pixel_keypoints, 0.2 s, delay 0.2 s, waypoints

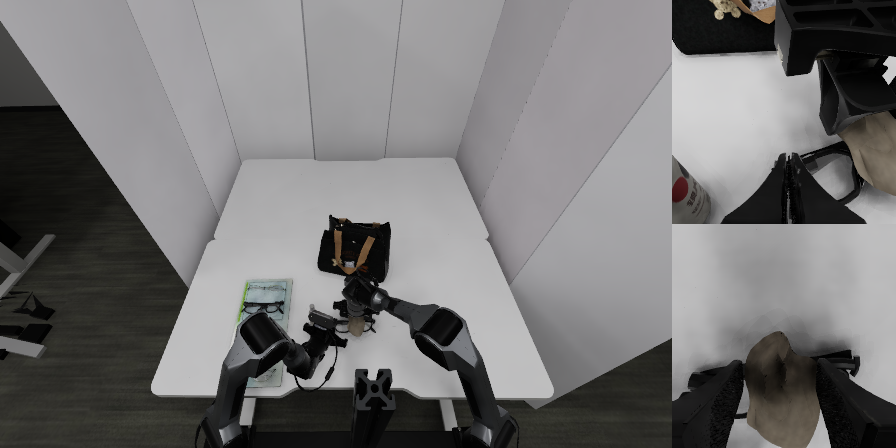R 67 301 995, 5 56 83, 99 10 -13, 51. L -6 326 992, 39 -23 89, 91 27 -32, 0. Camera 973, -2 -69 -72

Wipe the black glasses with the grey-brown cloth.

R511617503503635501521638502 L481682503500654504494651504
